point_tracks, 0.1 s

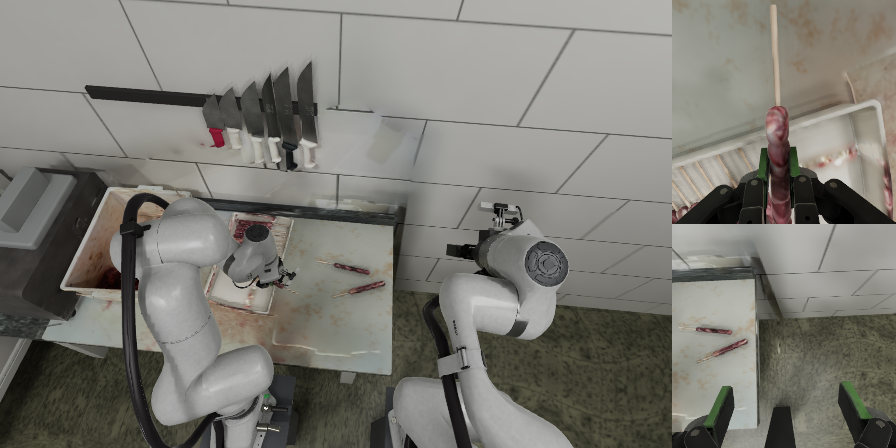R 340 68 902, 3 2 100, 100 9 -4, 91. L -240 211 1350, -2 54 84, -44 75 -50, 19. Camera 1356, 2 -52 -85
0: (491.2, 254.6, 0.782)
1: (449.9, 249.2, 0.904)
2: (494.6, 253.3, 0.900)
10: (267.3, 266.3, 1.249)
11: (268.8, 284.9, 1.341)
12: (274.4, 276.2, 1.360)

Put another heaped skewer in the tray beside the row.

10: (254.9, 262.9, 1.248)
11: (259.5, 279.1, 1.345)
12: (261.9, 274.4, 1.355)
